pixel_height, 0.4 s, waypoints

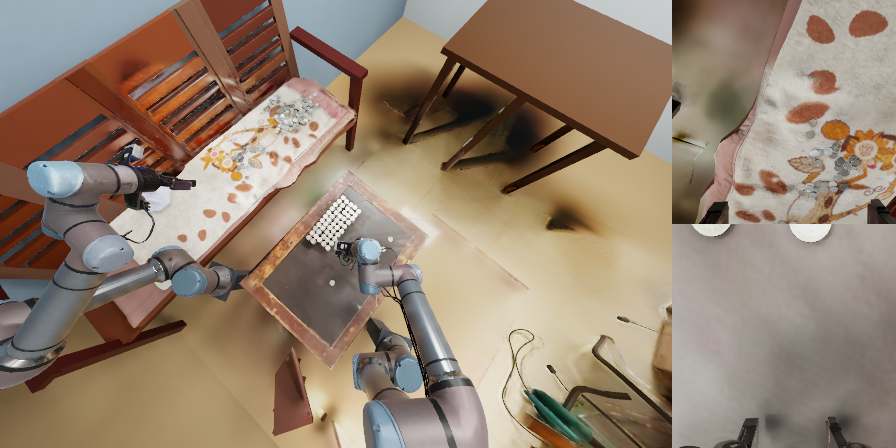R 67 966 118, -17 98 13, -63 0 -77, 45. L -554 637 331, 16 87 46, -94 -1 33, 88. Camera 989, 0 97 25, 100 0 0

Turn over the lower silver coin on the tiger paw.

R345244025542500552501
